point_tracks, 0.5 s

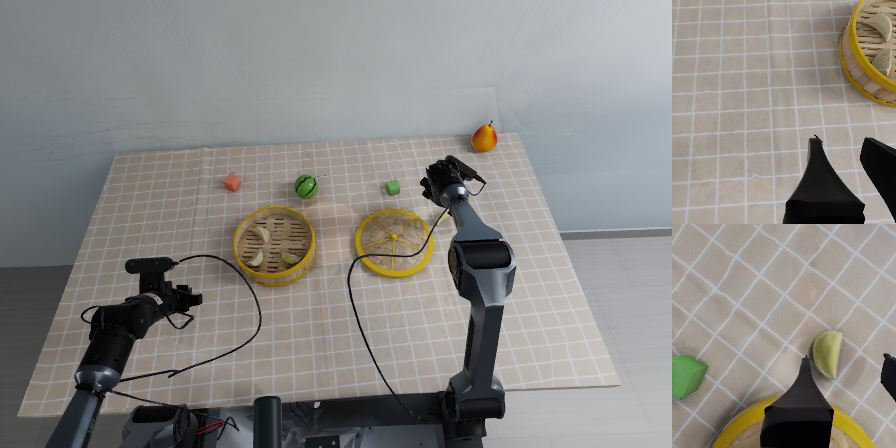R 300 -53 1042, 28 27 92, 69 60 -39, 57. L -340 149 821, 0 -2 100, 100 -4 0, 34. Camera 933, -2 -54 -84
0: (444.1, 189.2, 0.932)
1: (433.9, 196.7, 1.057)
2: (456.5, 213.0, 1.027)
10: (152.1, 306.3, 0.701)
11: (191.2, 292.5, 0.821)
12: (166.5, 293.5, 0.821)

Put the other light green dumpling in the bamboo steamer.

0: (440.5, 193.5, 0.958)
1: (433.6, 201.1, 1.082)
2: (453.2, 218.8, 1.049)
10: (152.1, 306.3, 0.701)
11: (191.4, 292.4, 0.821)
12: (166.3, 293.4, 0.821)
